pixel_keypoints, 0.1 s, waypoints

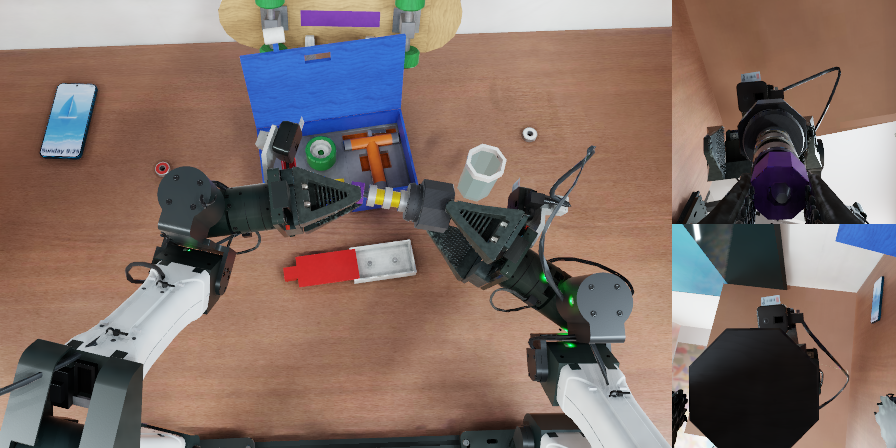R 135 -4 681, -82 -57 11, -5 25 97, 90. L 16 -34 671, 99 -13 -3, -5 -18 -98, 24. Camera 891, -1 -37 -93

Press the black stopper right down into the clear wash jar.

R690565487619460478597493489 L415477500514456518514461483
